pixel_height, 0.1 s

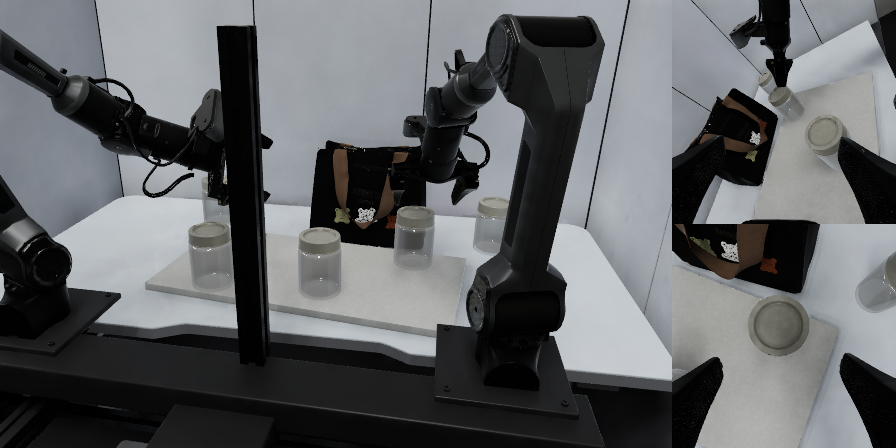R 162 320 923, -7 85 53, 99 2 11, 100. L -117 248 851, 89 35 29, 3 60 -80, 100. Camera 487, 0 38 93, 100 -1 0

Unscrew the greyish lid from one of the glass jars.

R424196168501499499500 L268168238500505501500
